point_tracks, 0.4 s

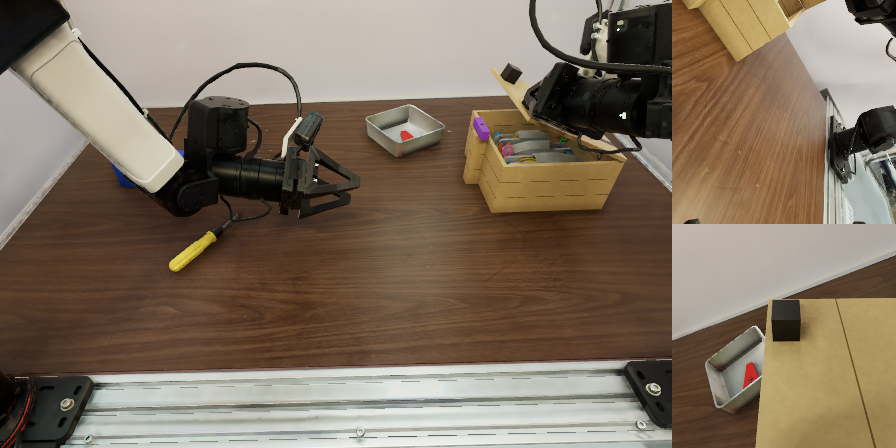R 289 -178 602, -17 -33 93, 92 28 27, 20. L 13 -47 596, 98 12 14, 16 -26 -95, 63. Camera 454, -3 -75 -66
0: (602.6, 104.8, 0.491)
1: (527.6, 93.7, 0.597)
2: (549.9, 103.9, 0.608)
10: (259.5, 179.4, 0.579)
11: (351.2, 179.9, 0.556)
12: (340.4, 199.8, 0.635)

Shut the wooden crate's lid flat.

0: (556.1, 141.8, 0.524)
1: (502.8, 130.1, 0.637)
2: (526.0, 131.5, 0.638)
10: (259.4, 179.5, 0.579)
11: (351.1, 180.1, 0.557)
12: (340.4, 199.9, 0.635)
